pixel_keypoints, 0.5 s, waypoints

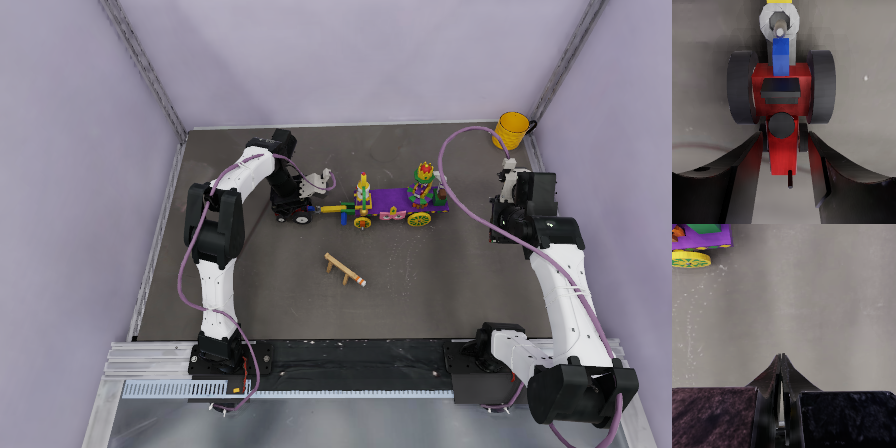R 364 15 864, 6 -14 99, 100 2 -6, 0. L -137 -46 1077, 30 47 83, 2 87 -50, 39. Camera 954, -4 -49 -87

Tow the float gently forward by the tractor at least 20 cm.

R679524500653510500662510500 L429440500448480509449471491
